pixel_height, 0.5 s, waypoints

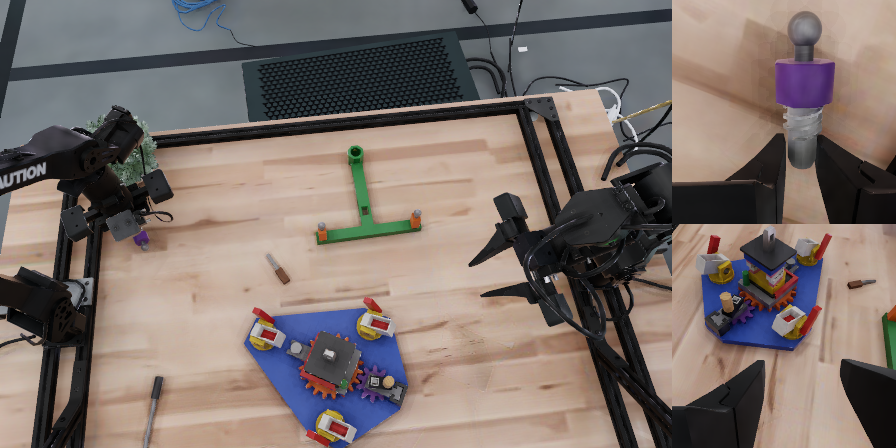R 195 685 227, -76 63 -17, -29 -10 95, 41. L -385 846 391, 0 100 0, -88 0 -48, 13. Camera 884, -1 91 41, 100 2 0

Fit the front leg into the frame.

R392280215550504471501 L158220081510480470487
